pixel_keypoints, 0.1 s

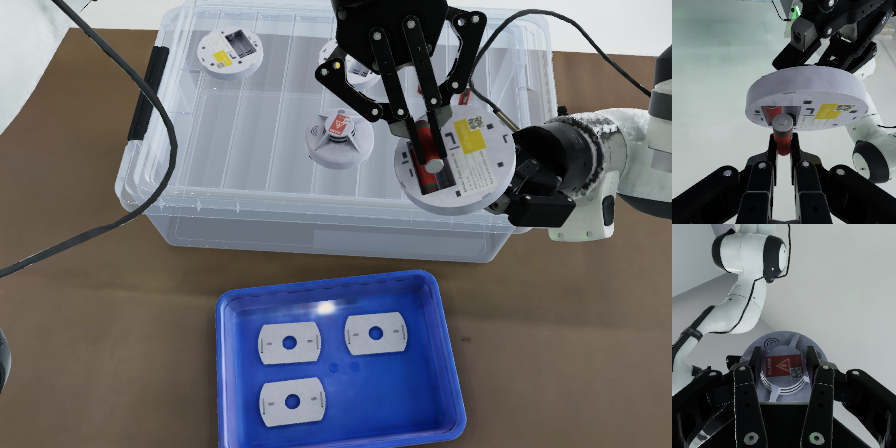R 102 -36 546, -76 18 -62, 56 65 -51, 45. L 71 -61 490, 32 92 22, 94 -29 -15, 13. Camera 910, -1 -50 -87

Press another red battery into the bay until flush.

R697411500608423482627451519 L549145498608369497583381494
